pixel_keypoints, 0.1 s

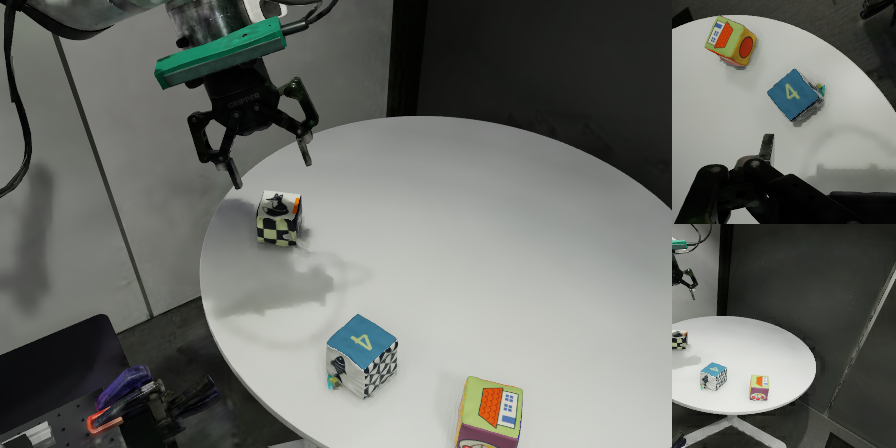R -76 -58 686, 32 88 36, -95 31 10, 88. Camera 747, 0 -76 -65

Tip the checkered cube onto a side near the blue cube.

R399299584476400577403449564
